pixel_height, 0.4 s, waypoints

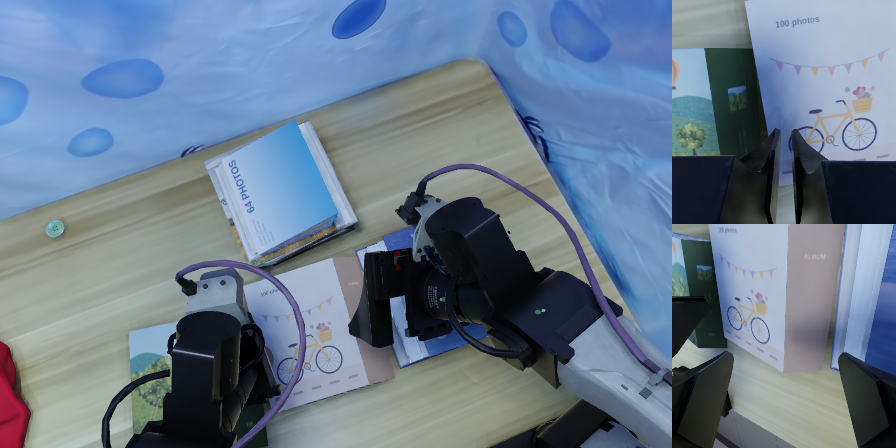R 52 668 103, -59 78 21, 80 54 26, 87. L -102 705 61, 11 80 58, 96 -23 13, 9. Camera 762, -1 95 32, 100 1 0

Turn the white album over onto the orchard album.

R382322087497503502501 L260353053502500504499
